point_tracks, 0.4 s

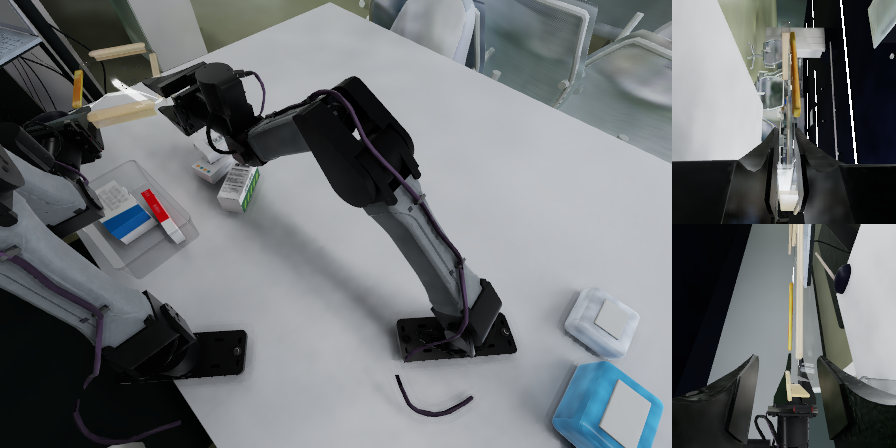R -347 -253 570, -78 -54 30, -3 52 85, 55. L -481 -208 557, -37 -79 50, 2 -54 -84, 14. Camera 552, 3 -53 -85
0: (198.5, 122.0, 0.534)
1: (149.6, 77.4, 0.538)
2: (168.5, 111.7, 0.602)
10: (81.7, 157.9, 0.498)
11: (79.5, 108.2, 0.543)
12: (92.0, 123.2, 0.571)

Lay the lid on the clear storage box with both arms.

0: (196.1, 122.5, 0.543)
1: (148.9, 80.6, 0.552)
2: (168.3, 114.5, 0.615)
10: (81.7, 157.9, 0.498)
11: (82.1, 111.4, 0.549)
12: (89.5, 120.3, 0.566)
